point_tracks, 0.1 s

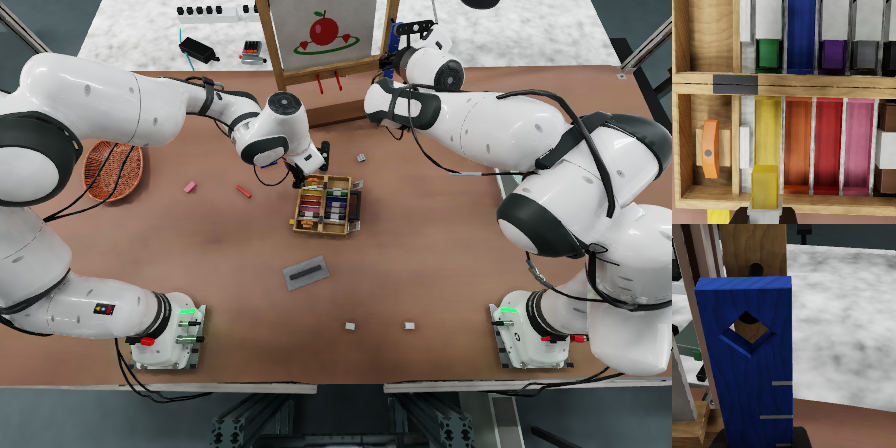R 170 -504 868, -17 -61 78, 98 -21 6, 30. L -111 -139 948, 0 34 94, -7 94 -34, 17. Camera 928, -1 -36 -93
0: (407.4, 62.3, 0.775)
1: (384.5, 56.8, 0.867)
2: (400.8, 53.8, 0.870)
10: (297.3, 161.4, 0.835)
11: (301.5, 186.4, 0.942)
12: (302.7, 176.5, 0.954)

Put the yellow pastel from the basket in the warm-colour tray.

0: (407.5, 62.5, 0.774)
1: (389.6, 56.2, 0.867)
2: (396.0, 55.0, 0.868)
10: (305.9, 162.5, 0.854)
11: (309.6, 185.3, 0.963)
12: (310.3, 180.0, 0.970)
